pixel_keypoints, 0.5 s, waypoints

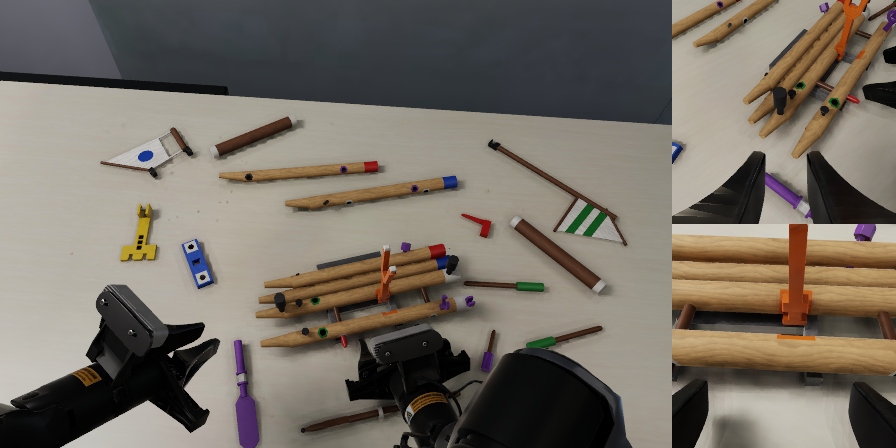R 79 167 741, -21 -43 88, 97 -19 14, 76. L -157 135 607, 57 -20 80, 73 57 -38, 22. Camera 734, 0 -55 -83

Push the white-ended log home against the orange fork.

R585759508524679508586659506 L270743500378694499353655502
